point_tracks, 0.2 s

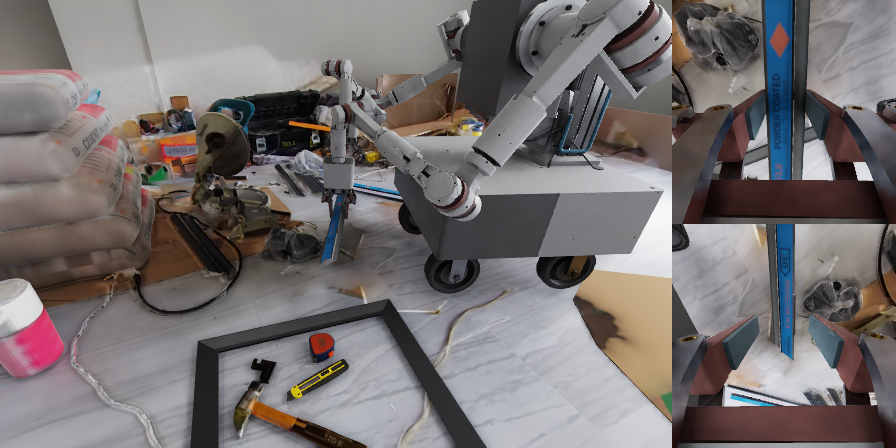R 28 -194 1151, -1 91 41, -99 -6 10, 56. L 10 -32 1029, 2 75 66, 99 6 -9, 40. Camera 733, 0 -87 -49
0: (344.9, 133.0, 1.102)
1: (355.0, 168.8, 1.147)
2: (333.3, 167.9, 1.155)
10: (338.8, 181.7, 0.950)
11: (348.7, 214.4, 1.026)
12: (329.6, 213.4, 1.032)

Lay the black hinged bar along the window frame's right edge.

0: (344.9, 133.0, 1.102)
1: (355.2, 168.8, 1.147)
2: (333.1, 167.8, 1.155)
10: (336.0, 183.9, 0.950)
11: (339.4, 216.0, 1.029)
12: (333.0, 215.9, 1.030)
